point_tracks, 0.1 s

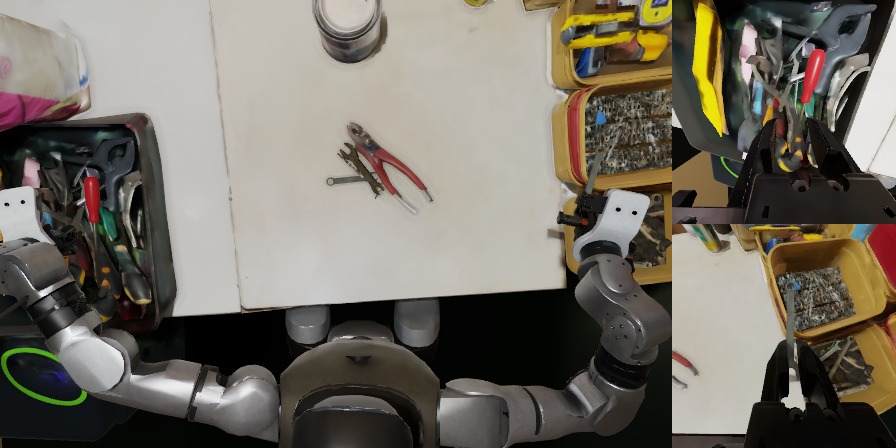R 378 -39 698, 23 -72 66, 97 21 -10, 8. L -436 11 737, -17 -24 95, 97 -19 12, 32. Camera 874, -6 9 -99
0: (600.0, 259.6, 0.619)
1: (578.7, 196.2, 0.700)
2: (598.2, 200.2, 0.697)
10: (25.2, 254.4, 0.623)
11: (77.6, 228.1, 0.740)
12: (43.5, 234.4, 0.734)

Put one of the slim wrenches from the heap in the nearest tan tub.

0: (623.7, 266.9, 0.612)
1: (608.4, 204.3, 0.692)
2: (621.6, 208.9, 0.691)
10: (25.1, 254.6, 0.623)
11: (77.8, 228.1, 0.740)
12: (43.2, 234.5, 0.734)
